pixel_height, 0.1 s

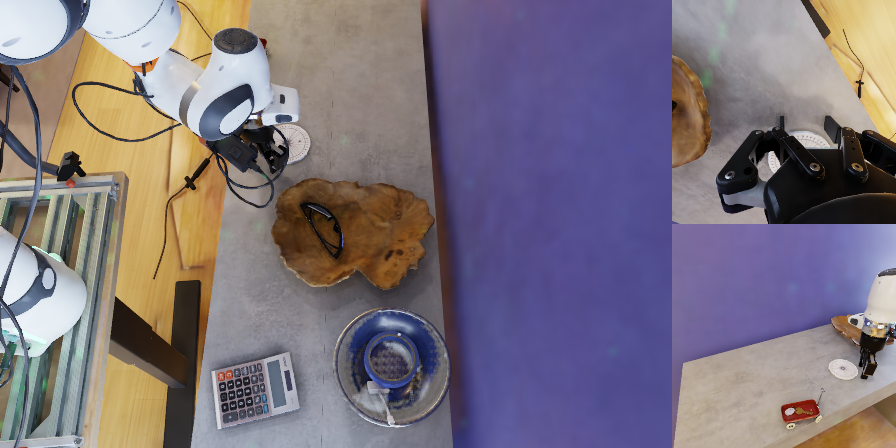R -160 925 625, 0 100 1, -75 -1 66, 61. Camera 937, 0 89 45, 100 0 0

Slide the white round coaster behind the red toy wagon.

R265161008499500499499
